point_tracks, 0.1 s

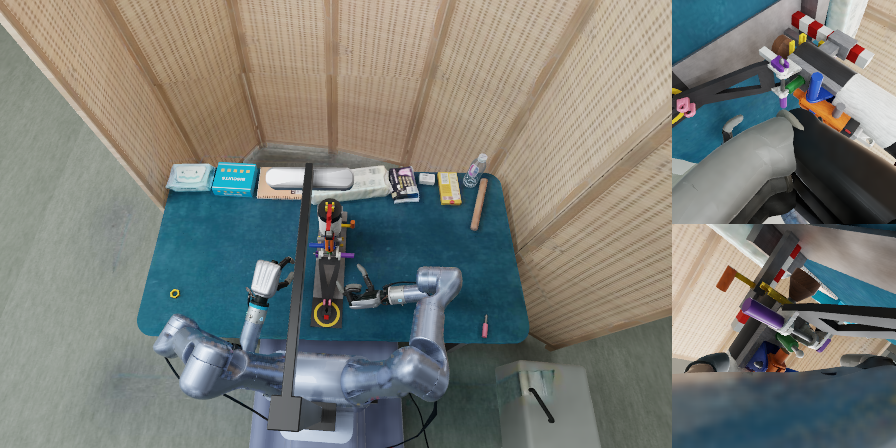R 43 174 1256, -46 -77 45, -71 62 33, 87, tips -13 80 140, -20 152 147, -29 85 92, -45 83 82, -60 78 70. L -137 141 1171, 71 -18 68, 6 -95 -31, 29, tips -2 93 115, 16 118 144, 19 65 66, 34 65 59, 50 71 53. Camera 1322, 0 -46 -89
0: (366.3, 306.0, 1.202)
1: (360.3, 266.1, 1.238)
2: (337.5, 284.2, 1.273)
3: (-0.013, 0.080, 0.140)
4: (-0.020, 0.152, 0.147)
5: (-0.029, 0.085, 0.092)
6: (-0.045, 0.083, 0.082)
7: (-0.060, 0.078, 0.070)
10: (260.4, 279.1, 1.089)
11: (292.8, 261.4, 1.163)
12: (292.5, 275.5, 1.179)
13: (-0.002, 0.093, 0.115)
14: (0.016, 0.118, 0.144)
15: (0.019, 0.065, 0.066)
16: (0.034, 0.065, 0.059)
17: (0.050, 0.071, 0.053)

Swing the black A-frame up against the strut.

0: (369.7, 307.2, 1.223)
1: (360.1, 267.7, 1.245)
2: (338.8, 288.1, 1.292)
10: (260.4, 279.1, 1.089)
11: (292.9, 260.5, 1.162)
12: (292.5, 276.3, 1.179)
13: (-0.002, 0.094, 0.114)
